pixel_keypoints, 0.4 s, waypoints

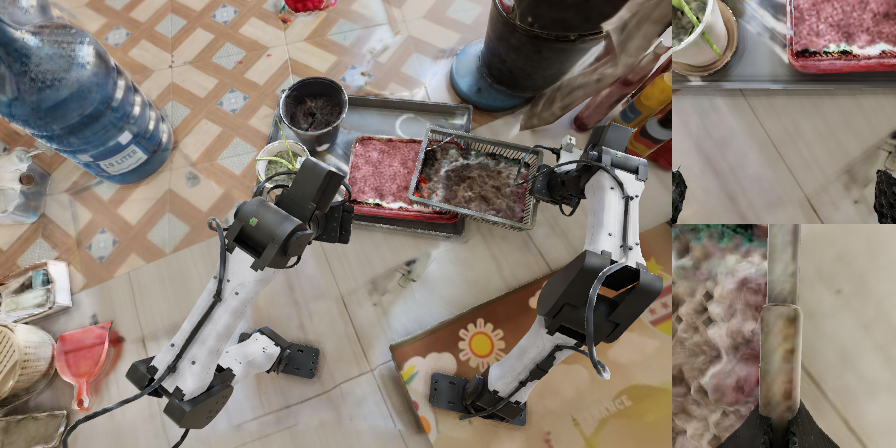R 468 -78 830, -5 2 100, 94 35 4, 6. L -31 -16 674, 16 -12 98, 98 15 -14, 92. Camera 891, -9 -34 -94

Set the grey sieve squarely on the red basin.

R679416506646425504653428505 L469498500511494501457481499
